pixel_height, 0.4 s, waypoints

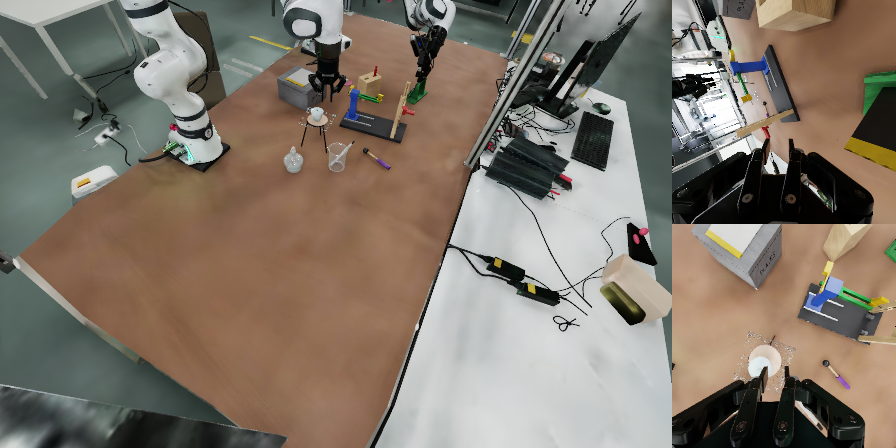R 9 655 1055, 1 100 8, 100 -1 3, 30. L 432 706 1350, -35 56 -75, 51 79 35, 33. Camera 876, 5 81 58, 100 -7 0

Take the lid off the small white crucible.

R318099223491495501499 L413069171512517473501
